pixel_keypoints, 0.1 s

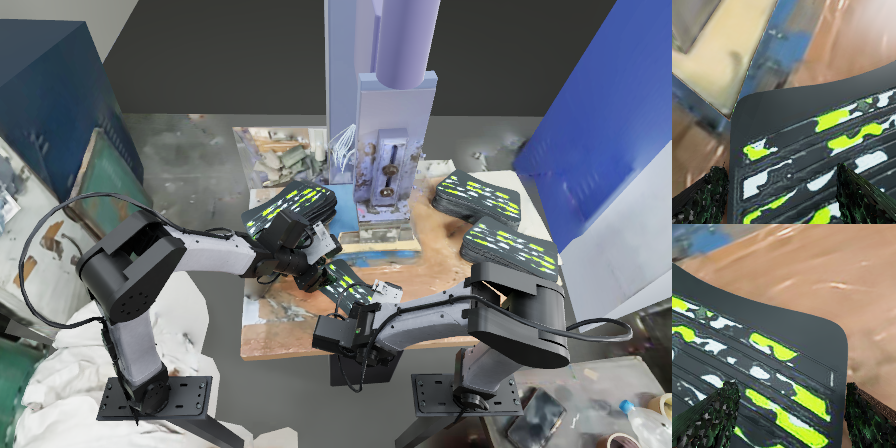R 85 198 881, 16 -12 98, 93 35 -11, 58. L -22 111 940, 63 27 73, 43 66 -62, 59. Camera 853, 0 -57 -82

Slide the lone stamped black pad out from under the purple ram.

R533667504519627505555650504 L452553493495583503479551496
